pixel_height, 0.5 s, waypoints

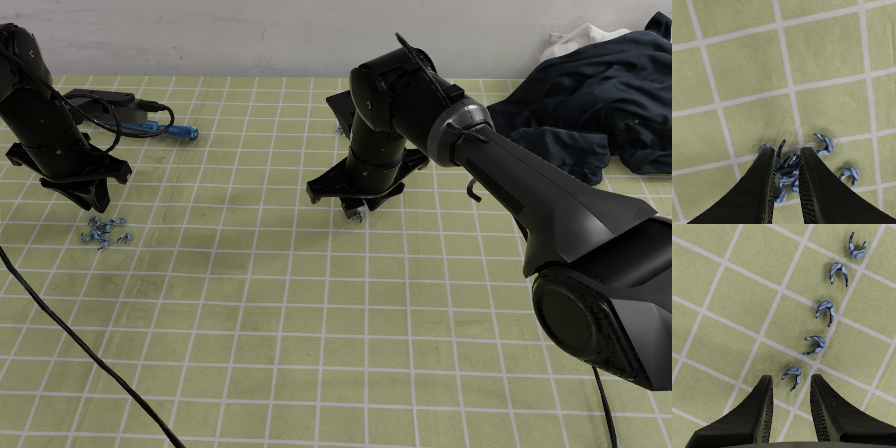R 25 495 495, -12 95 29, 92 -1 40, 24. L -305 487 497, 4 99 15, 97 -1 -24, 12. Camera 525, -1 73 68, 100 1 0

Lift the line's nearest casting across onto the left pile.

R358212010499501500501 L097204028500501500488
